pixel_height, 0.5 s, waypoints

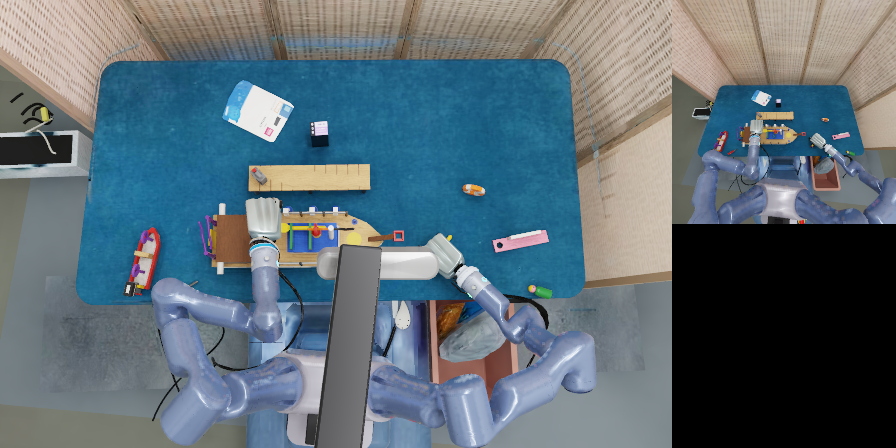R 269 1412 147, -3 100 -7, -81 2 58, 24, tips -33 83 131, -31 130 131, -28 83 92, -42 84 79, -72 98 93. L -158 1251 214, 9 100 -1, 1 1 100, 39, tips 18 77 125, 15 138 128, 15 85 84, 29 85 71, 58 99 87. Camera 1422, 0 99 17, 100 0 0

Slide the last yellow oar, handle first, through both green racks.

R434259008500499500476t502506497i502491497l500500500 L272224171500500500505t500501500i500500500
